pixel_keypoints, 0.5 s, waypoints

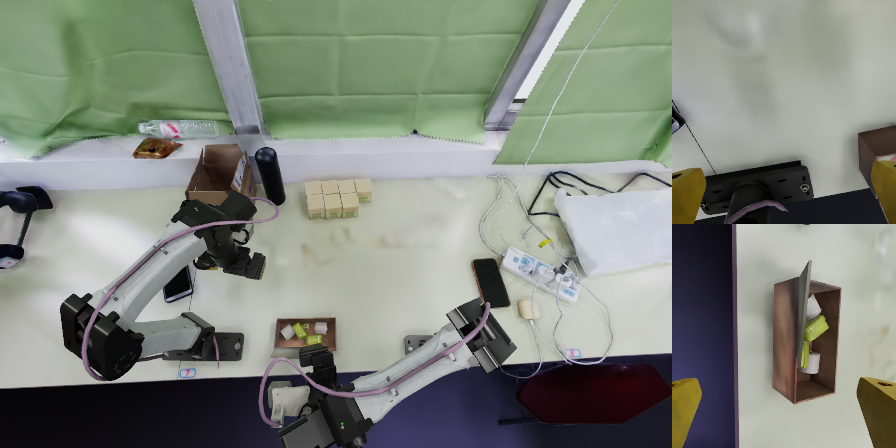R -59 327 751, -37 -2 93, -6 -100 -5, 94. L -245 110 850, -2 48 88, 98 17 -7, 94. Camera 967, 1 -47 -88

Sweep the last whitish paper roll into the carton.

R495764488476760492474679487 L387537500424574499377561500
